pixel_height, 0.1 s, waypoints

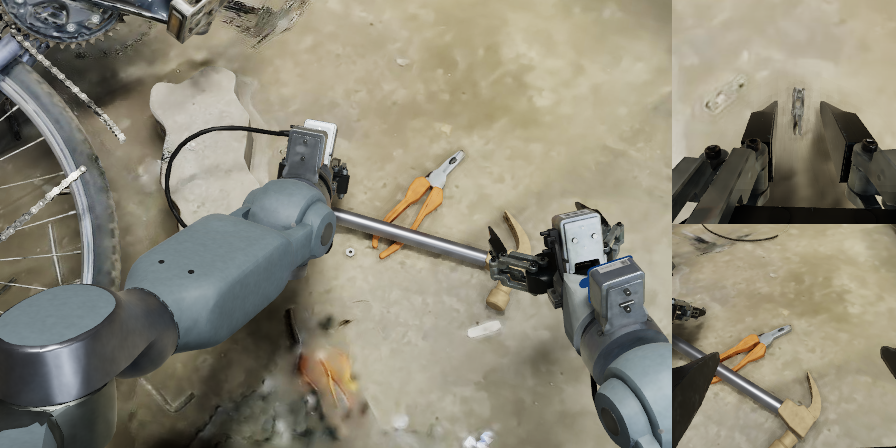R 221 962 359, -19 58 79, 96 -4 27, 101. L -17 1169 519, 12 79 60, 98 0 -19, 28. Camera 1188, 0 94 34, 100 0 0

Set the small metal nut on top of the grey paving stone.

L325158041500500501500
